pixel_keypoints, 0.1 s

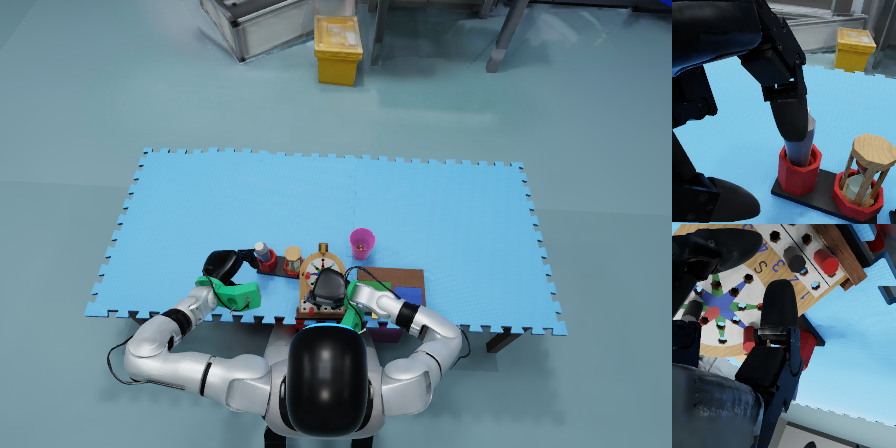R -24 206 1059, -5 35 94, -99 -12 -1, 19, tips 7 73 125, 4 102 118, -42 46 51. L -210 129 1024, 45 37 81, -32 91 -24, 42, tips -7 -62 130, -8 -112 125, -46 -48 60. Camera 1105, 2 -52 -85

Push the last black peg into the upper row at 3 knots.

R503599488510616489488612488t500499500i500501500 L369545485399589485410547487t500502500i500499500
